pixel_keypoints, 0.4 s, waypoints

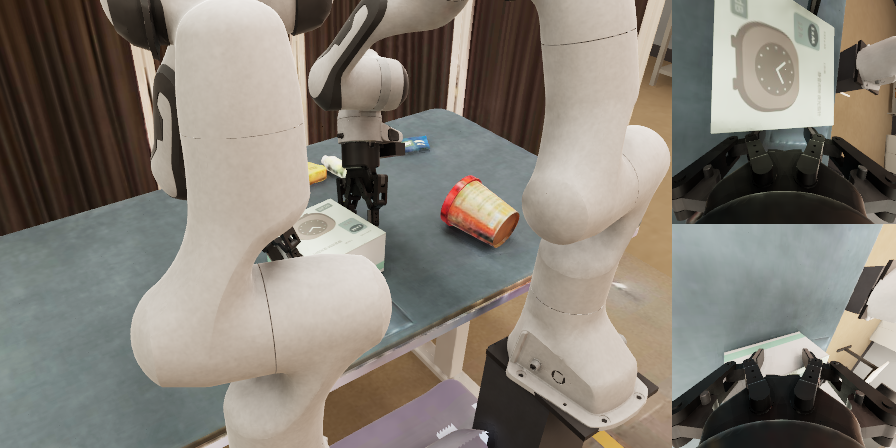R 52 -4 1219, 2 100 2, 58 1 -82, 60. L -89 66 1121, 48 82 33, 58 -2 -81, 60. Camera 764, 0 -82 -57

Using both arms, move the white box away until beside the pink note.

R521411501512501501536501501 L420474507463556510443553506
